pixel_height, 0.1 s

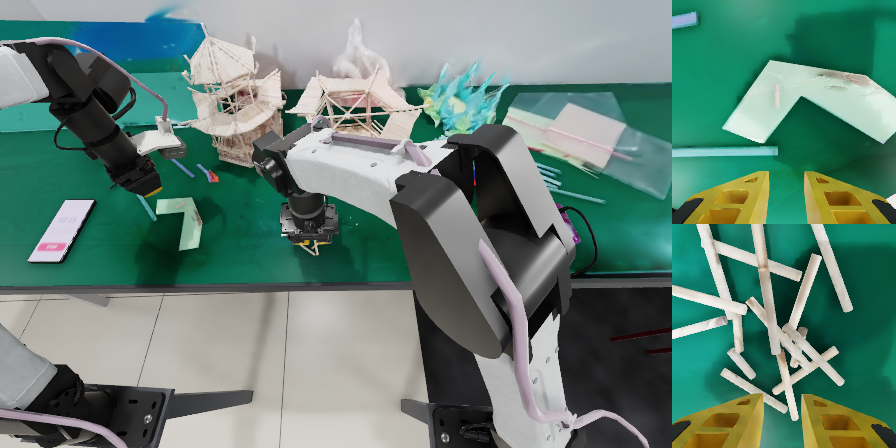R -63 497 255, -3 100 2, 100 3 2, 18. L -387 429 346, -1 100 0, 65 1 -76, 17. Camera 528, -3 86 50, 100 3 0

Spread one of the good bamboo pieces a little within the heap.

R316244015498500497499 L151185099500500500501
